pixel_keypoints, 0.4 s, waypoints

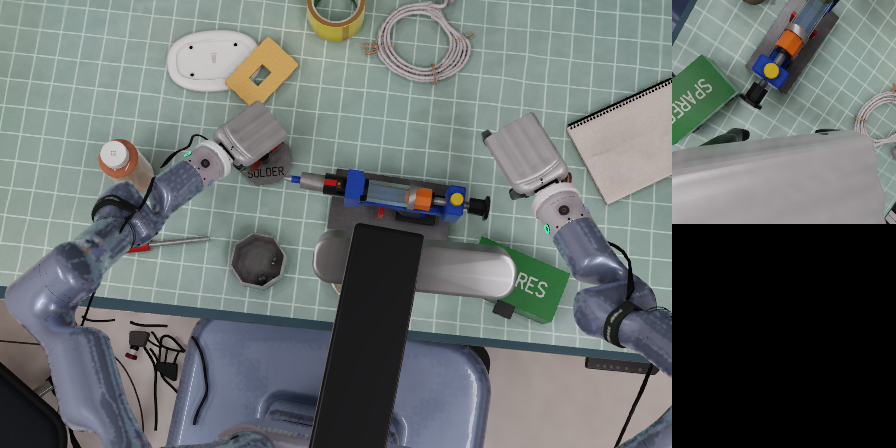R 241 -85 1221, -19 12 97, -44 -90 3, 70, tips -14 49 150, -28 132 147, -27 76 81, -46 82 80, -64 89 75. L -122 -113 1403, 18 35 92, 72 -69 12, 17, tips 12 76 140, 28 110 138, 26 80 79, 43 82 74, 61 89 69. Camera 1386, 0 -18 -98

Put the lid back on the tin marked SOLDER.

R699388500677452500651374500t500499500i500501500 L405348482430392482421404483i500500500
